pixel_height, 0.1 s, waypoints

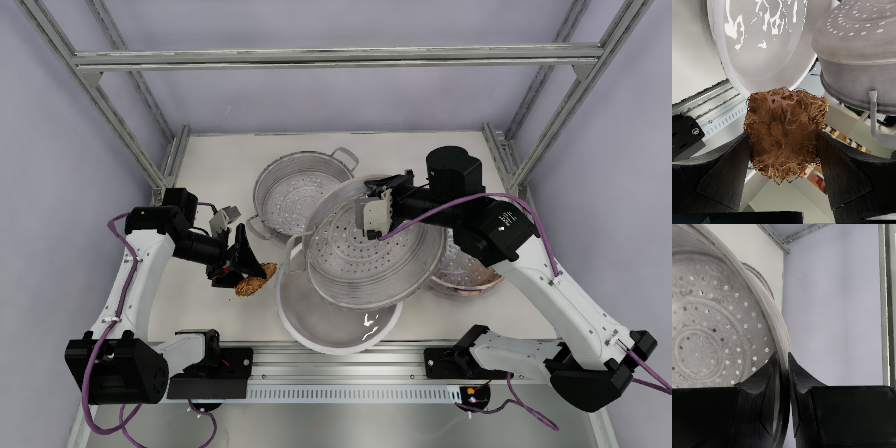R 48 562 411, -82 35 45, -5 -83 56, 9. L -190 727 302, 76 65 3, 65 -76 7, 64. Camera 953, -2 86 51, 100 2 0

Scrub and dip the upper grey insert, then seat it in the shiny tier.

R359193431524477504491 L258261246503495487460
